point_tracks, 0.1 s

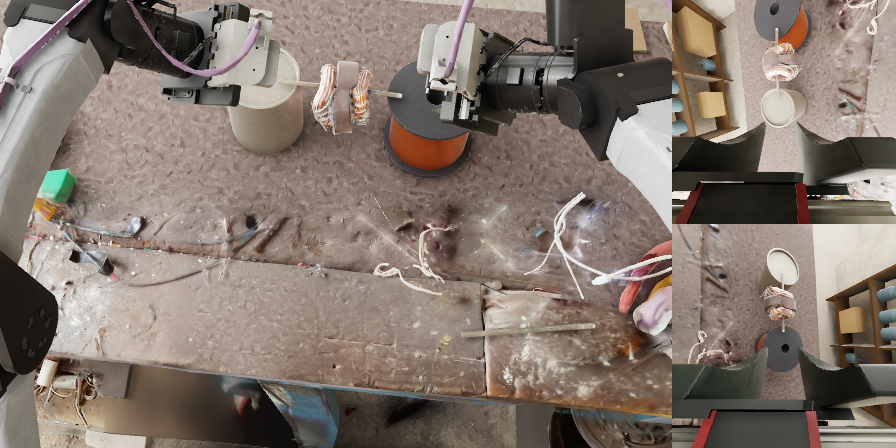R 118 -150 786, -75 -14 64, 13 -99 -6, 49. L -115 -172 799, 66 6 75, -13 99 4, 48. Camera 845, 0 -43 -90
0: (545.9, 90.0, 0.709)
1: (438.7, 119.1, 0.788)
2: (447.5, 56.7, 0.784)
10: (140.2, 44.0, 0.709)
11: (229.4, 100.6, 0.801)
12: (236.9, 40.1, 0.798)

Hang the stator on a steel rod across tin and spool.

0: (545.5, 91.7, 0.712)
1: (439.1, 121.5, 0.791)
2: (448.0, 59.0, 0.788)
10: (138.3, 39.4, 0.703)
11: (228.0, 96.1, 0.795)
12: (235.3, 33.8, 0.792)
